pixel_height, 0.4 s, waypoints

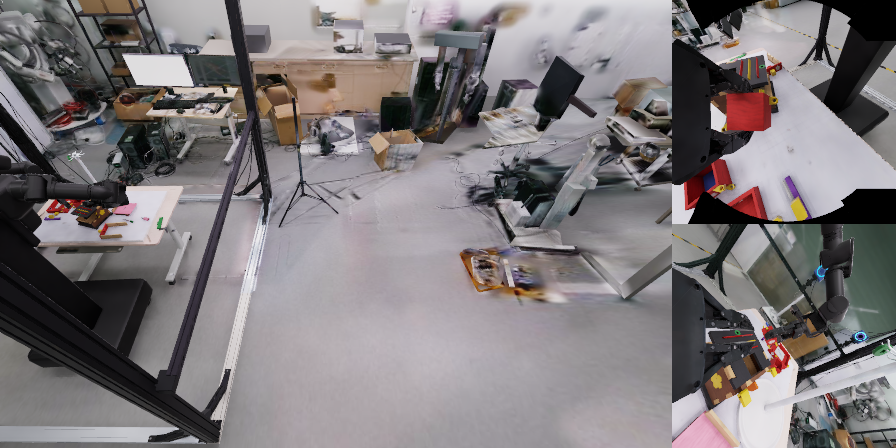R -1675 1517 1561, -94 30 19, 32 50 80, 23. L -1870 1601 1600, 49 82 -29, -70 57 43, 59. Camera 1713, 0 74 67, 100 0 0

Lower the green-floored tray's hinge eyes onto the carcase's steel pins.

R073199244525509548501 L066204167468476458458
